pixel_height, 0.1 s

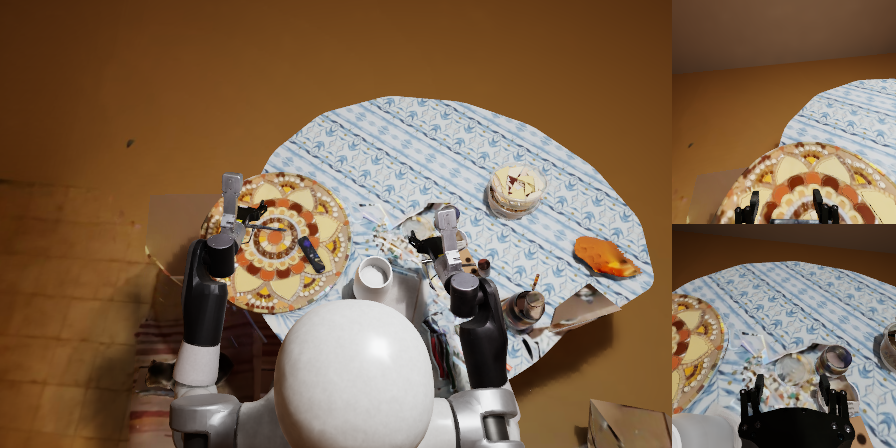R 244 1136 456, -13 58 80, 98 -2 17, 69. L -229 1141 544, 8 59 80, 99 2 -11, 69. Camera 1320, 1 92 39, 100 -1 0

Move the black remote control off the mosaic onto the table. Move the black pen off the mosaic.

R424231184497501501492 L248204177499504500486
